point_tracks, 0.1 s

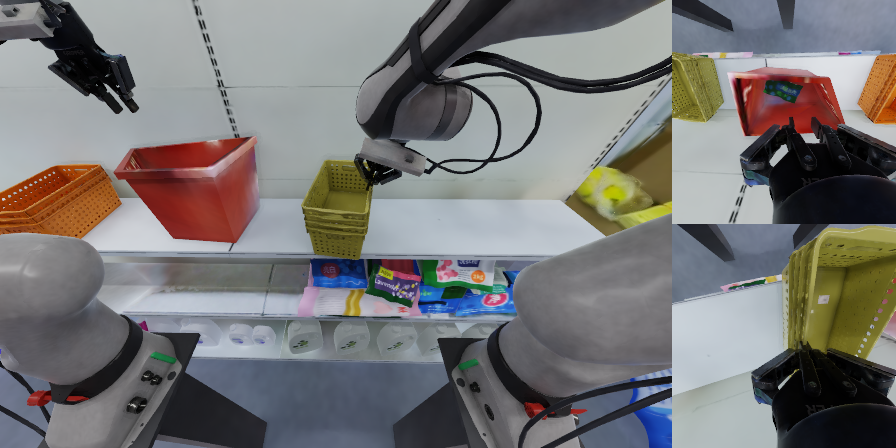R 94 -106 643, -20 58 79, -96 -30 -2, 4. L -465 -258 503, 6 57 82, -100 2 6, 36. Camera 557, -1 -72 -69
0: (385.1, 150.4, 0.547)
1: (373.5, 187.2, 0.643)
2: (365.4, 184.7, 0.642)
10: (68.4, 39.1, 0.405)
11: (112.1, 107.2, 0.505)
12: (136.1, 105.8, 0.501)

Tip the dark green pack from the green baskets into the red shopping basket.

0: (384.8, 149.3, 0.546)
1: (372.5, 186.3, 0.641)
2: (365.7, 184.1, 0.641)
10: (68.5, 39.7, 0.405)
11: (112.2, 107.6, 0.505)
12: (136.2, 106.2, 0.502)
